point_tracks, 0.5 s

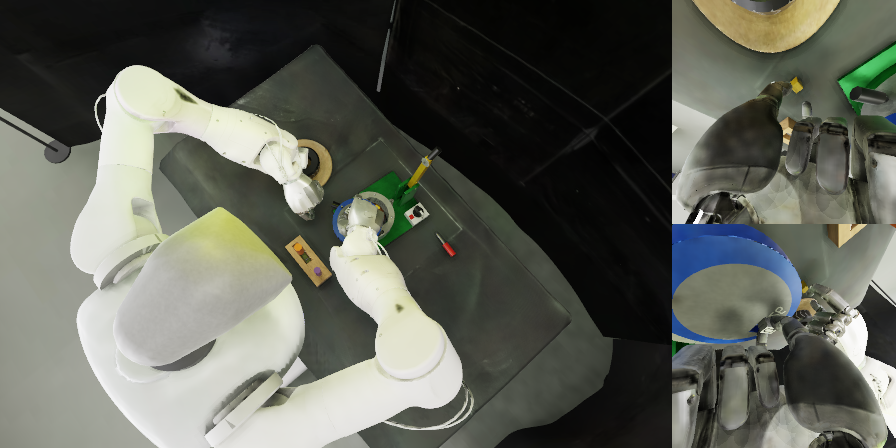R 35 -34 1042, -23 -4 97, -71 69 -14, 13, tips -45 -85 195, -43 -105 195, -27 -77 97, -7 -79 92, 11 -87 82. L -84 -58 1113, 22 8 97, 59 78 -20, 31, tips -49 73 196, -49 113 195, -27 78 99, -5 79 94, 13 85 84. Camera 1119, -2 -24 -97
0: (361.3, 212.4, 0.925)
1: (352.9, 207.8, 1.044)
2: (344.4, 216.0, 1.039)
3: (-0.045, -0.085, 0.195)
4: (-0.043, -0.105, 0.195)
5: (-0.027, -0.077, 0.097)
6: (-0.007, -0.079, 0.092)
7: (0.011, -0.087, 0.082)
10: (294.4, 198.8, 0.996)
11: (312.7, 211.3, 1.108)
12: (302.8, 198.0, 1.118)
13: (-0.049, 0.073, 0.196)
14: (-0.049, 0.113, 0.195)
15: (-0.027, 0.078, 0.099)
16: (-0.005, 0.079, 0.094)
17: (0.013, 0.085, 0.084)

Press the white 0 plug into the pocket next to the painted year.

0: (362.0, 213.3, 0.924)
1: (354.9, 207.2, 1.044)
2: (343.6, 218.1, 1.038)
3: (-0.048, -0.080, 0.197)
4: (-0.044, -0.108, 0.196)
10: (294.4, 198.8, 0.996)
11: (312.9, 211.6, 1.108)
12: (302.6, 197.7, 1.118)
